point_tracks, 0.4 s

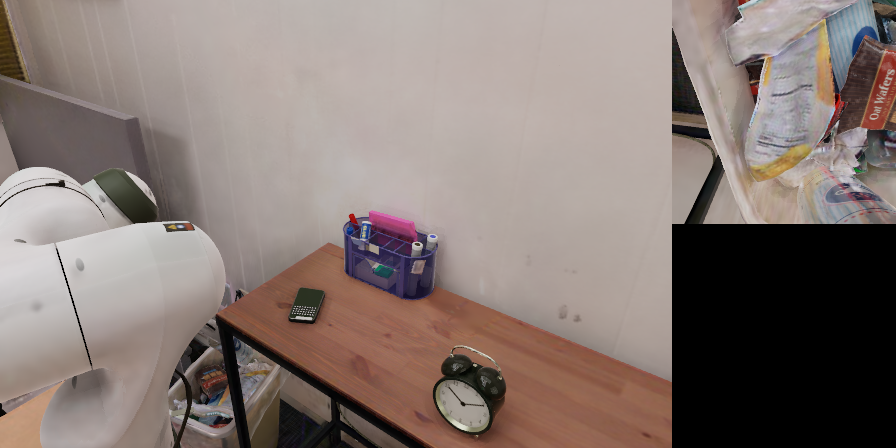R -302 301 1310, 41 56 72, -79 -18 59, 55. Camera 653, -3 -88 -48
0: (191.9, 319.7, 1.223)
1: (229.6, 344.0, 1.288)
2: (210.9, 334.9, 1.332)

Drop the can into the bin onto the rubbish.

0: (190.6, 324.9, 1.227)
1: (227.9, 347.1, 1.296)
2: (209.9, 338.9, 1.335)
